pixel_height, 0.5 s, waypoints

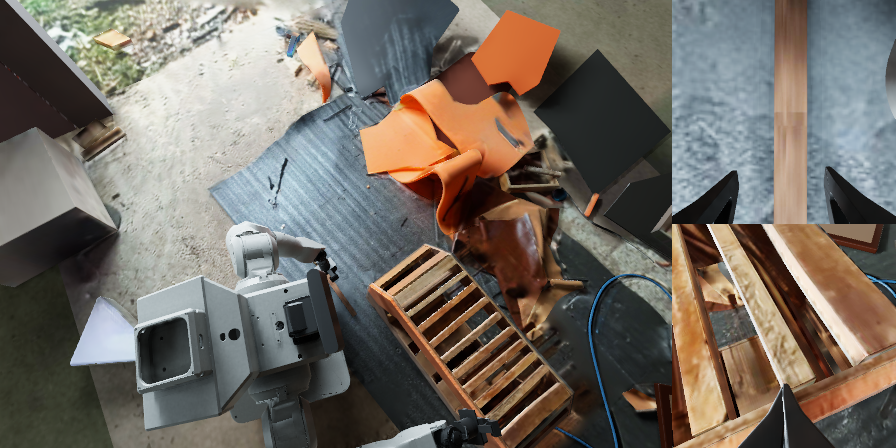R 517 1351 -216, 82 55 15, 17 0 -98, 0. L -34 1829 390, 25 91 -34, -81 0 -58, 53. Camera 1896, 0 94 35, 100 0 0

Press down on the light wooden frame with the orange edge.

R485420542500501502500 L330277065500500500501
